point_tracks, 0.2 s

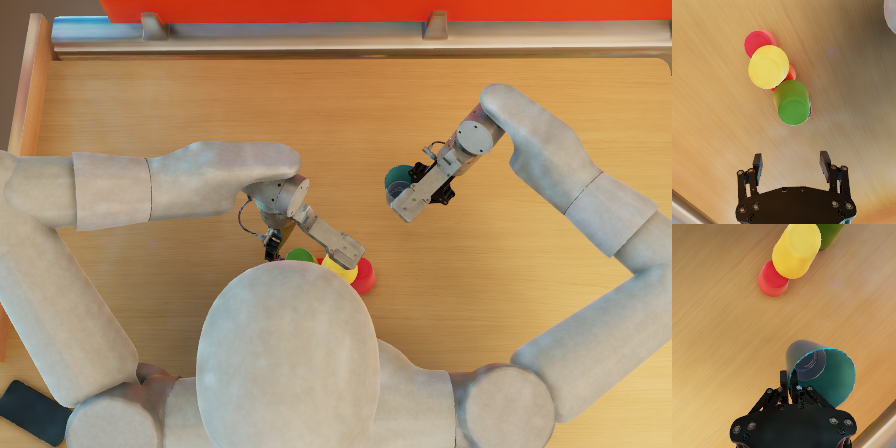R 155 -51 1077, -27 39 88, -75 -66 7, 3. L -89 23 1034, 0 30 95, -49 83 -26, 70. Camera 1257, 0 -29 -96
0: (447.9, 165.7, 0.971)
1: (424.1, 200.7, 1.076)
2: (414.8, 192.6, 1.078)
10: (280.3, 215.6, 0.919)
11: (273.2, 258.1, 1.022)
12: (299.1, 215.8, 1.045)

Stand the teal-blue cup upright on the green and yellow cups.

0: (435.8, 166.2, 0.943)
1: (413.3, 202.5, 1.048)
2: (404.2, 196.2, 1.048)
10: (264.9, 210.1, 0.908)
11: (259.2, 253.6, 1.011)
12: (285.8, 210.7, 1.035)
